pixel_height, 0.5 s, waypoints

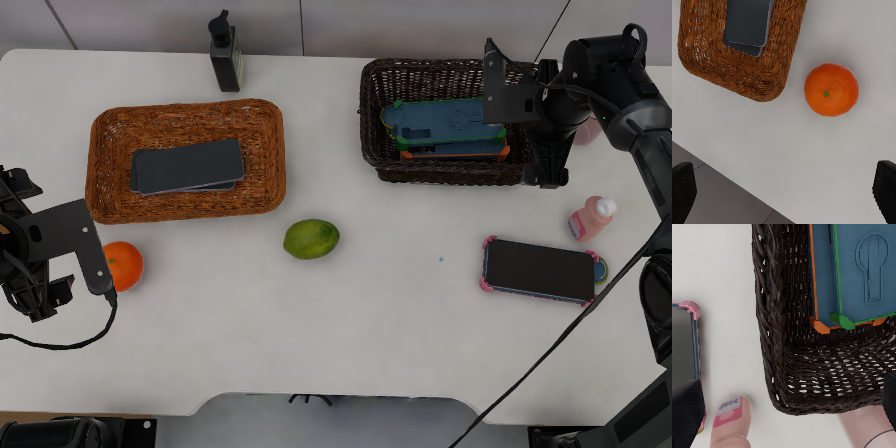R 269 735 392, -1 99 14, 4 -14 99, 99. L -323 666 231, -4 91 41, 31 40 -86, 99. Camera 907, 1 94 35, 100 -1 0

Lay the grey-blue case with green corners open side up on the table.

R487097168510489501501 L047237241500500500501
